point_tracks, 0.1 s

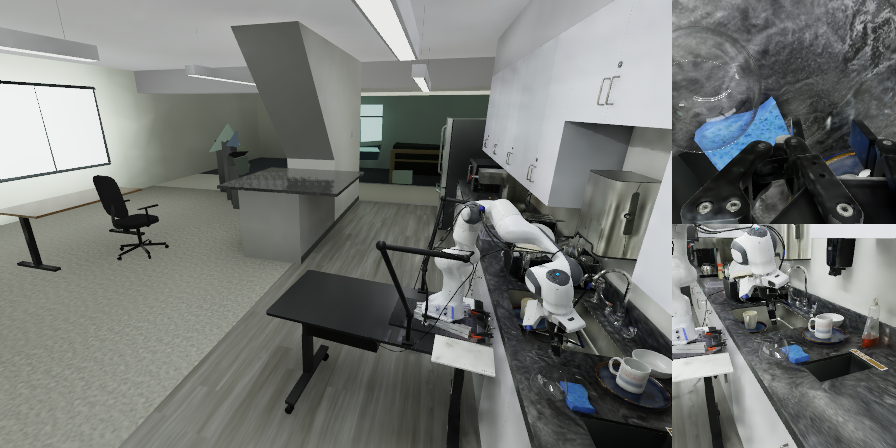R 834 469 1259, 28 86 43, 56 -51 65, 42. Camera 1137, 0 -95 -32
0: (557.8, 325.4, 1.208)
1: (556.8, 355.0, 1.239)
2: (558.9, 342.6, 1.279)

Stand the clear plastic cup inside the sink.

0: (556.3, 331.1, 1.183)
1: (555.8, 360.3, 1.217)
2: (557.4, 346.8, 1.258)
